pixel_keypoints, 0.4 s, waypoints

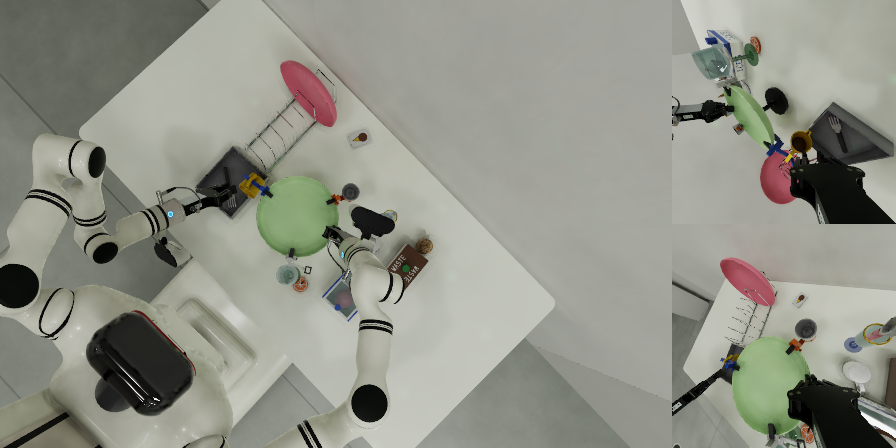R -1 16 1234, -25 -29 92, 87 35 35, 4. L -262 -84 1258, 69 -39 61, -71 -25 66, 22. Camera 1354, 1 -7 -100

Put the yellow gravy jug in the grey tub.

R513535500496508501503511499 L349474537393449520398456521
